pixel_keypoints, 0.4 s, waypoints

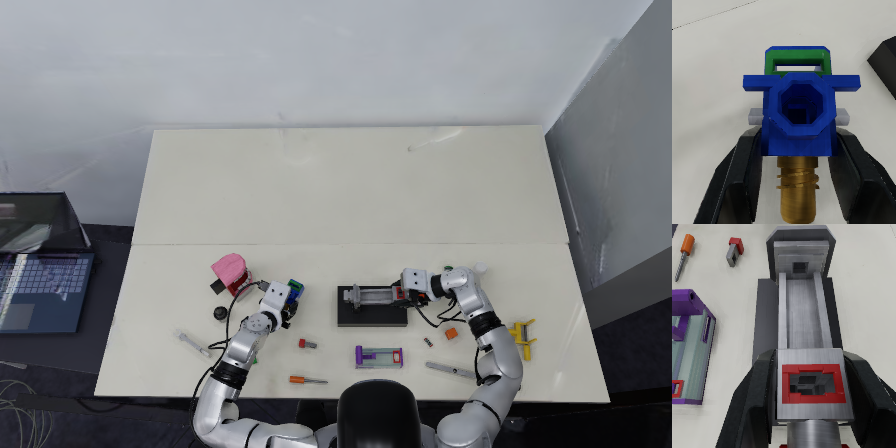R 135 166 1078, -80 27 53, 0 -89 46, 34. L -115 187 1119, 36 -26 89, 89 38 -25, 36. Camera 1138, -1 -45 -89

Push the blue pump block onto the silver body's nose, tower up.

R605591500558613507558600493 L424622512467618494463608489
